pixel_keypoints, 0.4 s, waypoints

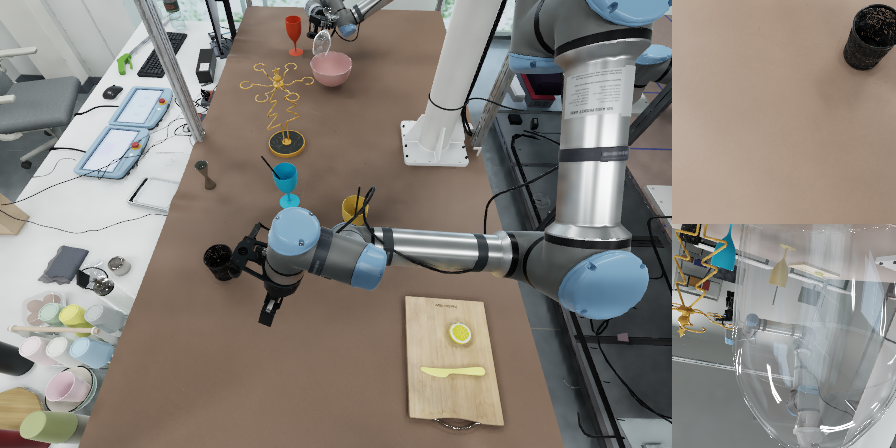R -36 -846 1470, 27 68 -68, 94 -1 35, 10. L -137 173 781, -24 54 81, 28 -76 59, 87. Camera 1021, 1 -56 -83

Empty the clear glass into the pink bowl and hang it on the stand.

R466217460461222449466224443
